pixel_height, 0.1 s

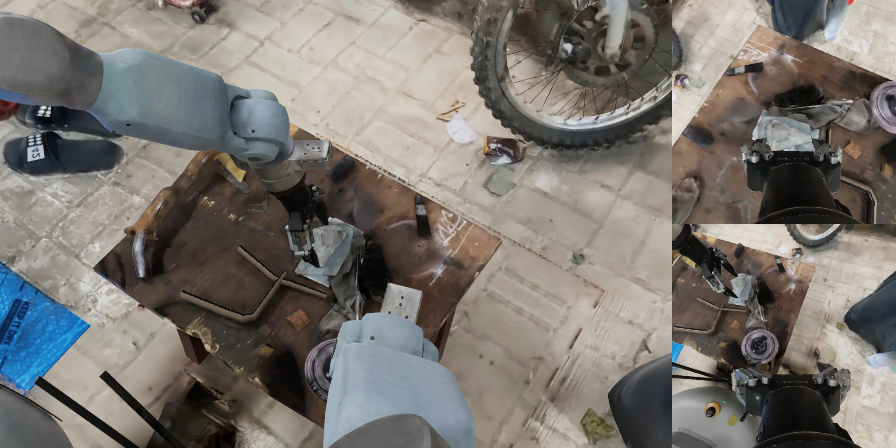R 80 935 404, 10 94 33, 96 0 -28, 102. L -16 1064 710, 31 95 -5, -16 1 -99, 86. Camera 1094, 1 82 58, 100 -1 0

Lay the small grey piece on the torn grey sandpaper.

R391382159500500500501 L323249025500502501490
